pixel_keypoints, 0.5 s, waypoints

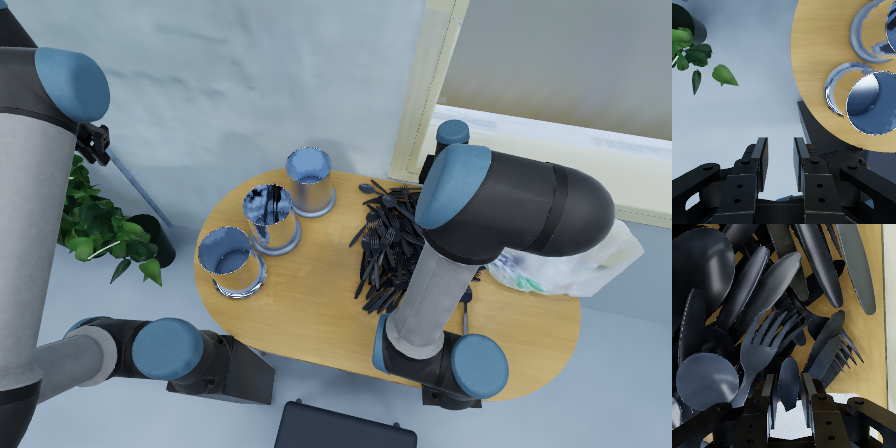R 346 -58 1092, 23 56 79, 40 -80 45, 19. L -450 -129 674, -1 50 87, 97 21 -11, 20. Camera 975, 1 -48 -88

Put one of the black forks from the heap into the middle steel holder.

R615433500613477502615466498 L217322500270400500251394500
